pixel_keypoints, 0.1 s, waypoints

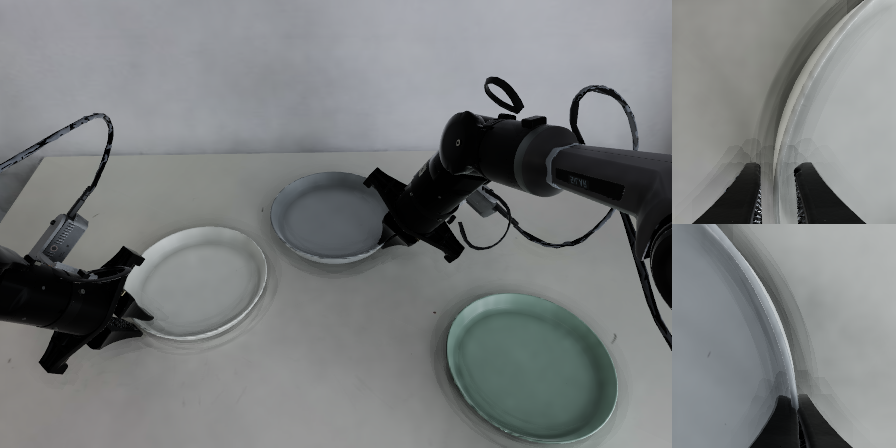R 69 20 648, -37 44 82, 73 68 -3, 3. L -235 115 574, 32 36 88, 54 -83 14, 17. Camera 509, -1 -70 -71

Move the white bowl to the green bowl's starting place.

R598463506545519505554533506 L219610501313622501292667500
